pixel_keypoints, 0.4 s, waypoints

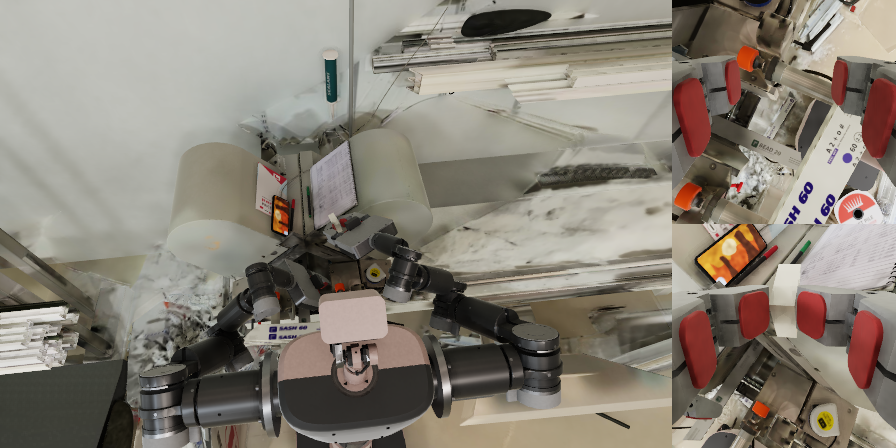R -1 2 1320, -41 -16 90, 83 -48 29, 16. L -17 239 1365, 43 30 86, 46 74 -49, 84. Camera 1428, -3 -56 -83

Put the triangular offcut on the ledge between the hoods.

R485504589466495578474488578 L452627497469669490466620497
